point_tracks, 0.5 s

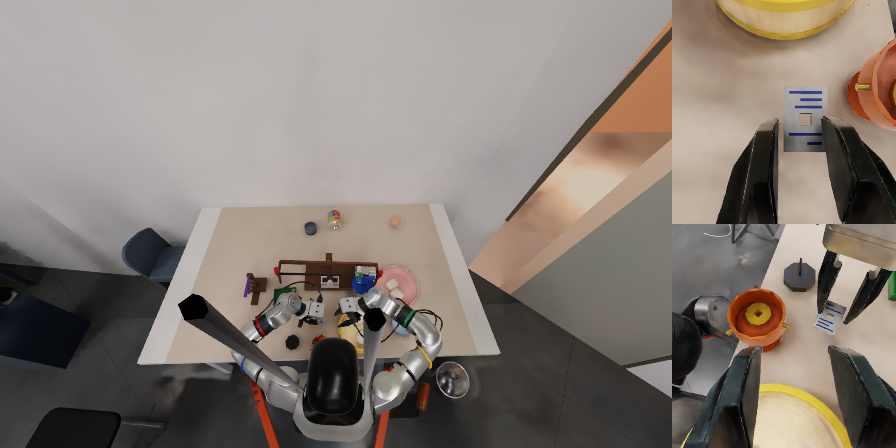R 8 342 904, -75 58 33, -30 -74 61, 38. L -70 369 967, 52 60 61, -16 77 -61, 23. Camera 1077, 0 -63 -78
0: (364.8, 304.0, 0.864)
1: (340.9, 327.9, 0.886)
2: (335.9, 312.1, 0.921)
10: (298.4, 308.2, 0.893)
11: (316.4, 326.3, 0.954)
12: (318.8, 315.0, 0.980)

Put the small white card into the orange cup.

0: (366.5, 301.4, 0.865)
1: (342.4, 325.1, 0.887)
2: (337.5, 309.6, 0.922)
10: (300.9, 317.9, 0.853)
11: (318.1, 336.8, 0.913)
12: (320.4, 331.4, 0.924)
